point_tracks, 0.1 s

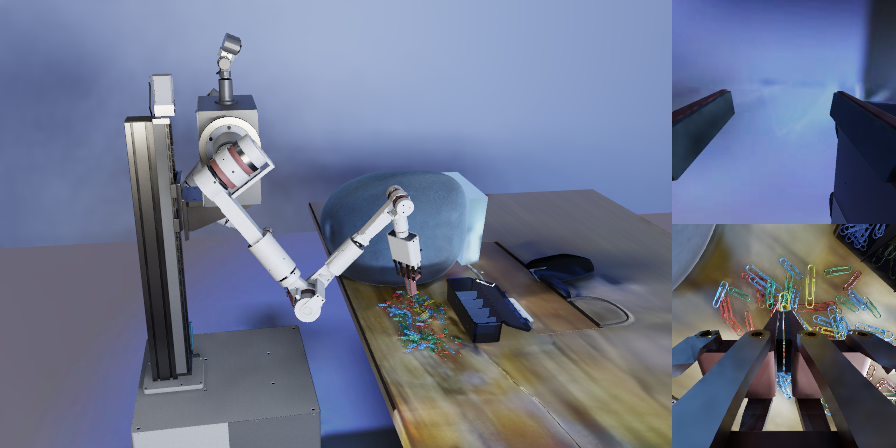R 217 187 1890, 20 84 51, 70 25 -67, 1. L -170 313 2668, 30 88 38, 18 34 -92, 78. Base. Camera 873, 0 -94 -34
0: (405.8, 255.2, 1.829)
1: (408.9, 288.1, 1.897)
2: (414.6, 290.5, 1.883)
10: (284.3, 276.3, 2.622)
11: (295.5, 306.9, 2.622)
12: (292.5, 296.1, 2.713)
base: (0.000, 0.000, 0.000)

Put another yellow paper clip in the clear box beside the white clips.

0: (410.7, 253.1, 1.824)
1: (413.7, 286.6, 1.891)
2: (419.0, 288.9, 1.877)
10: (284.2, 276.3, 2.622)
11: (295.6, 306.9, 2.622)
12: (292.5, 296.1, 2.713)
base: (0.000, 0.000, -0.001)
